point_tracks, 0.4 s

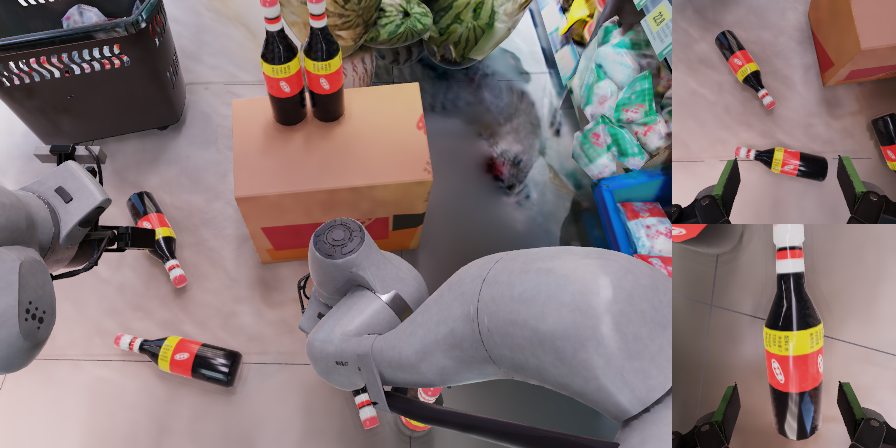R 24 206 913, 6 56 83, -96 26 -10, 87. L -316 26 717, 7 8 99, 100 -2 -7, 88. Camera 987, -5 -52 -85
0: (345.8, 307.8, 0.814)
1: (376.2, 326.4, 0.919)
2: (321.1, 342.7, 0.908)
10: (70.6, 237.8, 0.597)
11: (156.1, 241.4, 0.713)
12: (85.0, 242.4, 0.720)

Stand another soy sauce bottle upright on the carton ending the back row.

0: (340.0, 307.0, 0.815)
1: (370.2, 323.1, 0.922)
2: (315.8, 341.1, 0.909)
